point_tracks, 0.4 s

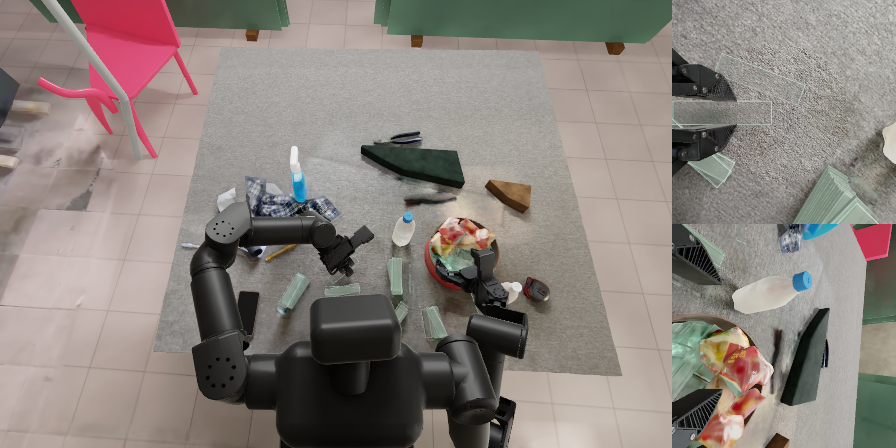R 364 87 1117, -21 -48 85, 97 -24 10, 108. L 31 153 1249, 13 32 94, 64 70 -32, 29. Camera 1238, -2 -41 -91
0: (473.9, 275.2, 1.015)
1: (433.9, 257.2, 1.111)
2: (472.3, 247.1, 1.124)
10: (340.8, 260.5, 1.136)
11: (349.4, 273.4, 1.241)
12: (340.3, 263.0, 1.257)

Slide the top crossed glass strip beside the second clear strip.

10: (340.8, 259.9, 1.155)
11: (350.4, 274.0, 1.258)
12: (339.1, 261.0, 1.278)
